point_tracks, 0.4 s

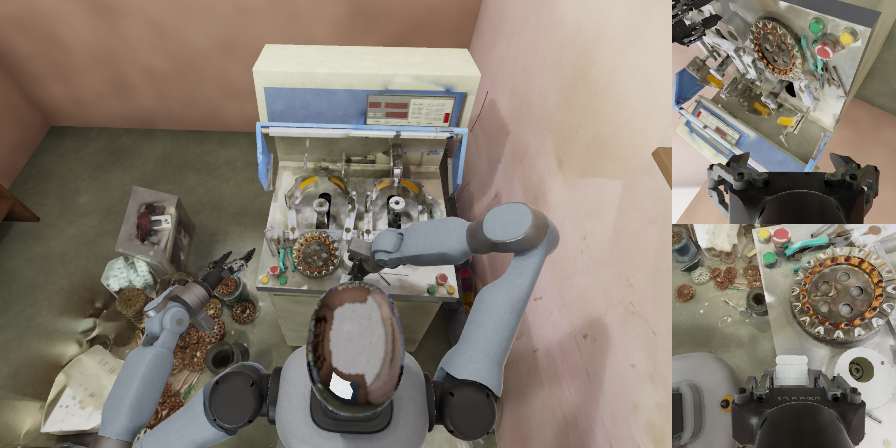R 37 189 1255, -36 43 82, 26 -80 54, 42. L -272 75 1119, 44 -54 72, -80 13 58, 103. Camera 1193, -1 -56 -83
0: (362.3, 269.0, 1.157)
1: (344.7, 289.7, 1.239)
2: (349.4, 273.1, 1.272)
10: (216.4, 275.7, 1.033)
11: (230.1, 251.4, 1.155)
12: (257.8, 247.8, 1.083)

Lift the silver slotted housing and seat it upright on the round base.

0: (381.0, 255.6, 1.109)
1: (356.6, 268.3, 1.198)
2: (357.5, 262.5, 1.207)
10: (216.4, 275.8, 1.032)
11: (230.1, 251.4, 1.154)
12: (257.8, 247.8, 1.083)
